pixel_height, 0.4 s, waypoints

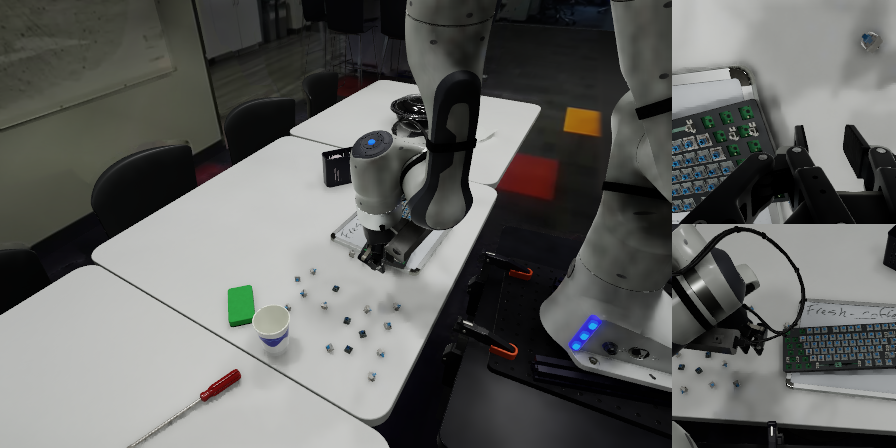R 102 605 645, 15 97 18, -69 23 -69, 34. Camera 689, -1 60 80, 100 2 0

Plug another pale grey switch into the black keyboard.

R393279095482438489499
